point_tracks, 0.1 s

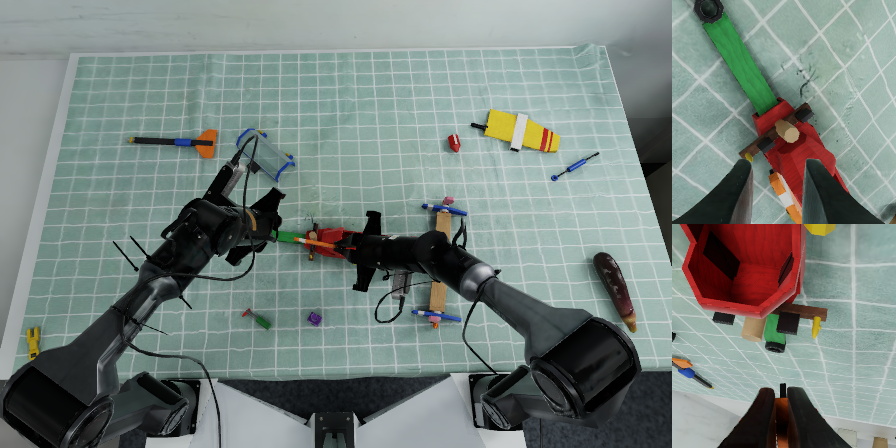R 10 46 859, -66 -2 75, -19 97 -13, 6. L -116 5 804, 24 1 97, 56 -82 -13, 20. Camera 928, 0 -36 -93
0: (388.3, 252.5, 0.769)
1: (342.7, 241.4, 0.861)
2: (340.2, 254.5, 0.857)
10: (241.7, 226.5, 0.688)
11: (277.3, 217.8, 0.802)
12: (265.1, 236.1, 0.807)

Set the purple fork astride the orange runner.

0: (388.3, 252.5, 0.769)
1: (342.4, 242.8, 0.860)
2: (340.5, 253.1, 0.858)
10: (248.1, 224.8, 0.689)
11: (282.8, 221.7, 0.804)
12: (273.9, 241.5, 0.805)
